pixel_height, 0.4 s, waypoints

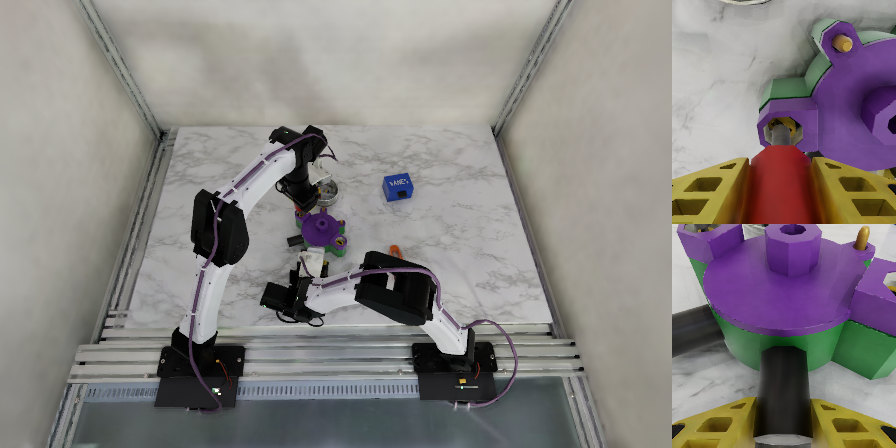R -47 918 421, 12 43 89, 99 0 -14, 26. L -87 838 556, 0 100 3, 72 2 -70, 30. Camera 943, 1 86 51, 100 -1 0

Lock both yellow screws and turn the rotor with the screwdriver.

R315262025500500501474 L300205103499598504470
